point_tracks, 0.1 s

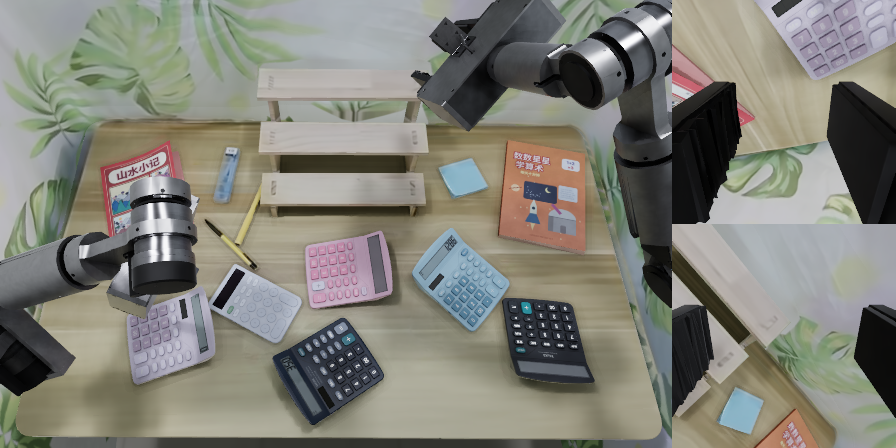R 143 -222 627, -17 -37 91, 64 -75 -19, 72. L -262 75 675, -36 34 87, -28 85 -45, 42. Camera 779, 1 -46 -89
0: (484.7, 61.5, 0.517)
1: (420.5, 84.1, 0.635)
2: (467.5, 27.8, 0.618)
10: (155.0, 252.8, 0.571)
11: (142.3, 296.7, 0.661)
12: (162.0, 257.4, 0.689)

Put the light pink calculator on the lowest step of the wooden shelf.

0: (484.6, 61.6, 0.517)
1: (420.4, 84.2, 0.635)
2: (467.4, 27.9, 0.618)
10: (185.1, 268.6, 0.576)
11: (155.9, 303.3, 0.663)
12: (184.6, 270.0, 0.693)
